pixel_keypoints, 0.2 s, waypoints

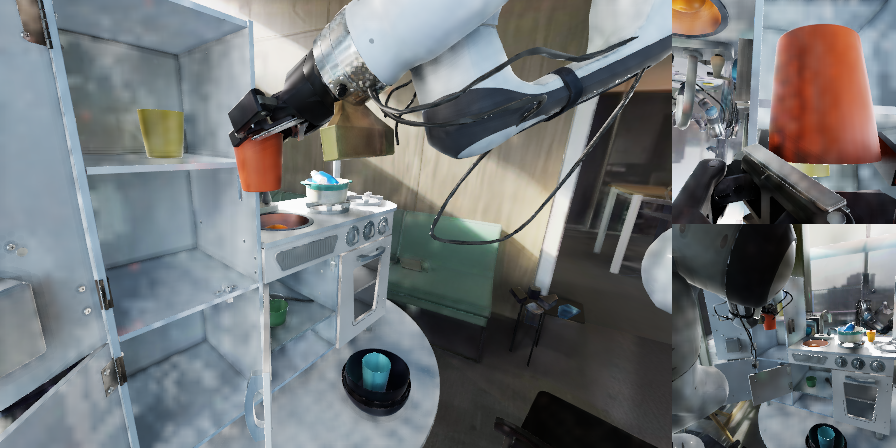R -120 -125 440, -73 29 62, -58 21 -78, 74. Camera 643, 4 -96 -27

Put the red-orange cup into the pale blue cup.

R495333528455391497428390576
